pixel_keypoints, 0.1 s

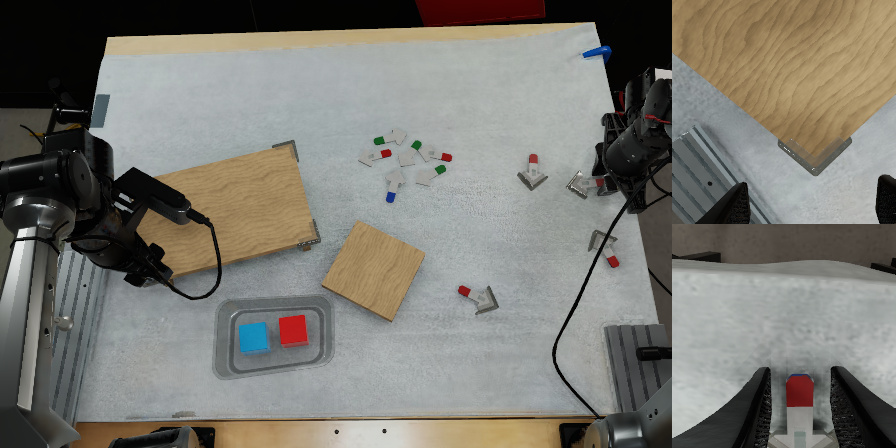R 423 -68 897, 2 35 94, 9 93 -35, 29. L -267 50 747, 1 36 93, 87 46 -19, 59. Camera 837, -2 -36 -93

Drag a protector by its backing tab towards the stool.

R802381500762413501770459499 L258510480323581482272534485
